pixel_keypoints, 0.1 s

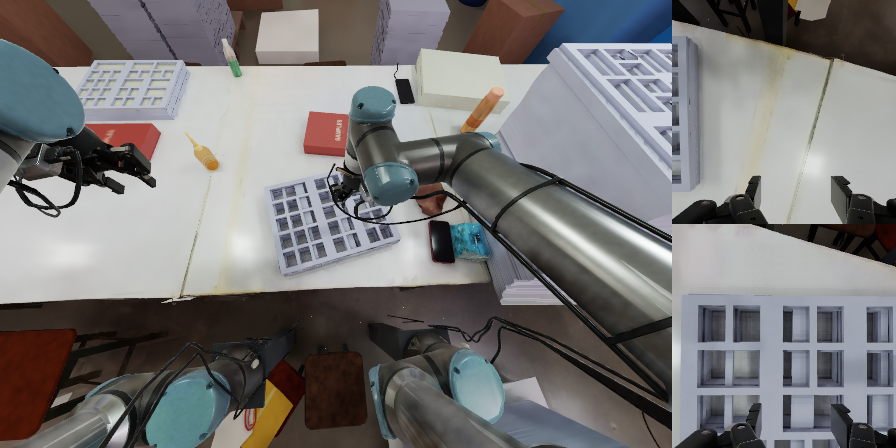R 50 -70 609, -4 41 91, -95 26 -16, 59. L -448 -87 443, -3 39 92, -96 26 -14, 60. Camera 1436, 3 -38 -92

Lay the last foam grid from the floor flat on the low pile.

R552418405554453425526464423 L238382500284448501319437499
